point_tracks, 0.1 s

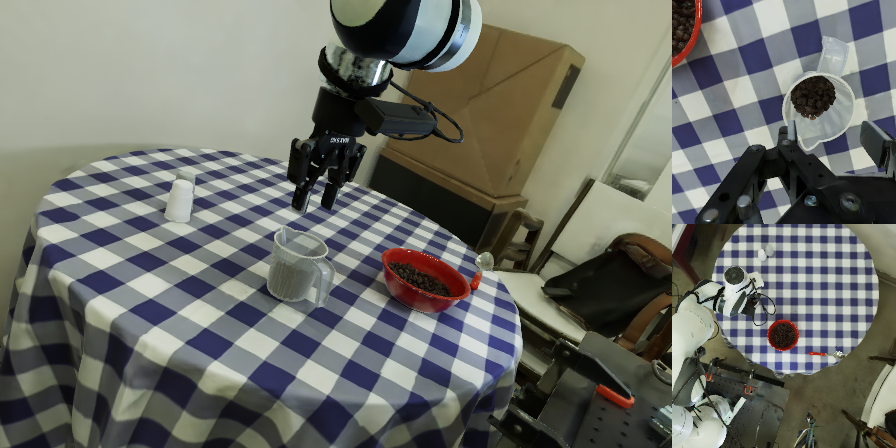R -32 -27 653, -29 89 37, -62 12 -78, 55. Camera 375, 29 -88 -37
0: (338.1, 124.9, 0.609)
1: (330.3, 203.1, 0.682)
2: (296.3, 207.8, 0.624)

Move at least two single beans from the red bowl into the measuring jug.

done
